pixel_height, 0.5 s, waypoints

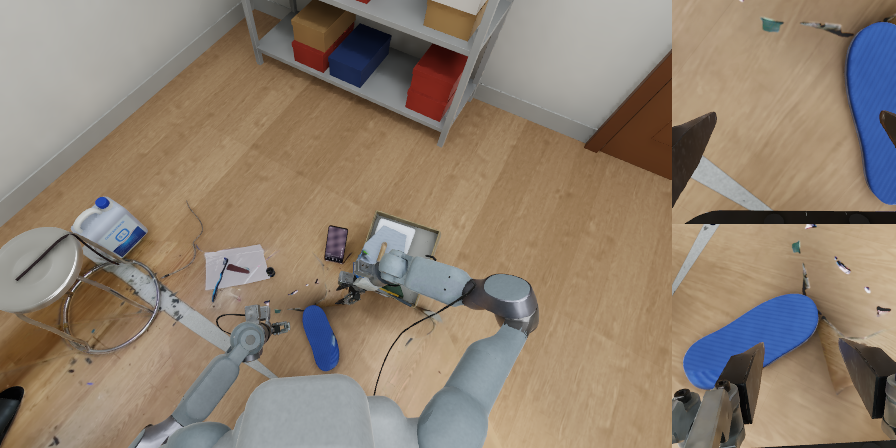R -13 1264 355, -59 81 -8, 6 14 99, 51. L -243 1327 261, 7 95 30, 99 -11 12, 101. Camera 1481, -1 89 45, 100 2 0

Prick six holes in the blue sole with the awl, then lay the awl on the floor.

R358273248521441481501 L307316087440473493500
